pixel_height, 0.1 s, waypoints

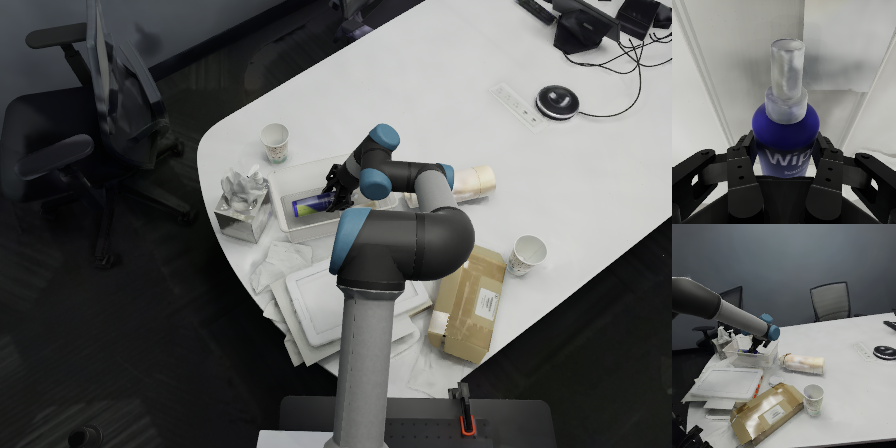R -16 1257 725, -50 86 -14, 26 0 -97, 47. Camera 1310, 0 89 46, 100 0 0

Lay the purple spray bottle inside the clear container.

R329203037500500499460
